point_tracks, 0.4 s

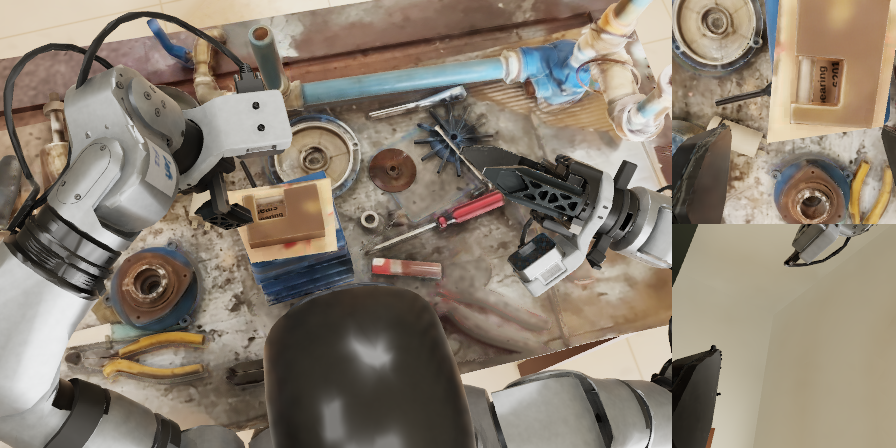R 125 -51 559, -93 -34 -12, 2 28 -96, 79. L -92 -37 615, 34 22 91, 25 92 -31, 68. Camera 768, 0 -34 -94
0: (609.5, 212.2, 0.573)
1: (471.0, 153.4, 0.606)
2: (499.0, 176.5, 0.511)
10: (162.0, 141.0, 0.506)
11: (247.1, 227.4, 0.602)
12: (228.2, 141.9, 0.629)

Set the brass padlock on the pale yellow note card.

0: (609.4, 212.2, 0.573)
1: (470.9, 153.4, 0.607)
2: (498.9, 176.6, 0.511)
10: (72.5, 149.4, 0.523)
11: (182.1, 218.7, 0.620)
12: (158.3, 135.8, 0.643)
